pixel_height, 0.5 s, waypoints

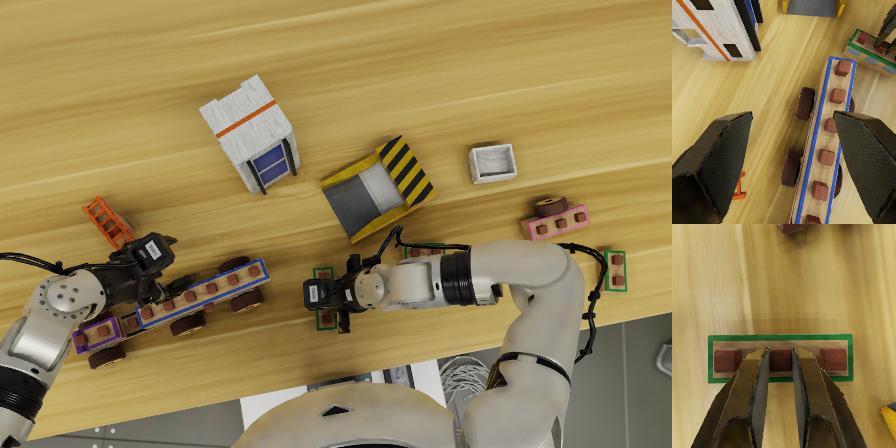R -16 850 57, -49 87 -3, -8 -1 100, 13. L -203 732 99, 51 77 38, 58 1 -81, 51. Camera 894, 0 98 20, 100 0 0

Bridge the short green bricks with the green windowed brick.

R407244210485537544487 L181260162500500500501
